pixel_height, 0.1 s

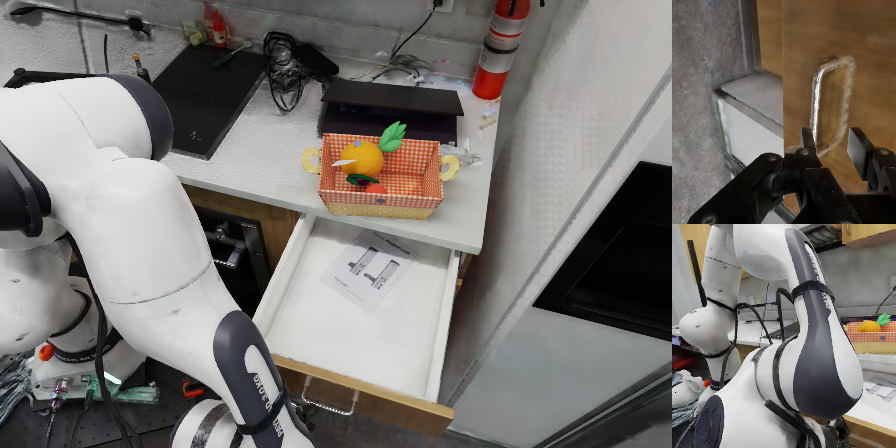R -47 854 214, 39 71 58, 22 -69 69, 32. Camera 985, 0 79 61, 100 0 0

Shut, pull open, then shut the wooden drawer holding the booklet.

R315424114503500499501
